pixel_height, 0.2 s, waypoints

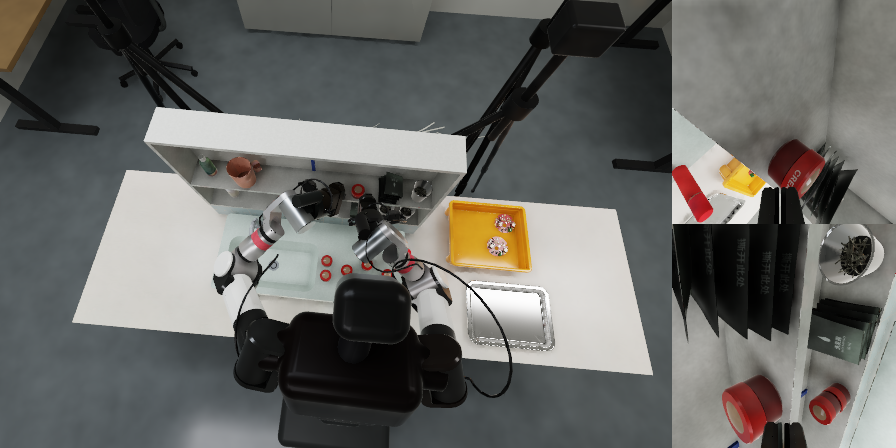R 113 971 401, -2 71 71, -3 70 -71, 0. L 26 967 437, 45 68 58, 23 -71 66, 0. Camera 1331, 1 95 32, 100 -1 0

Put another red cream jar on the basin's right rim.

R366205360500500500500 L342195364500500500500
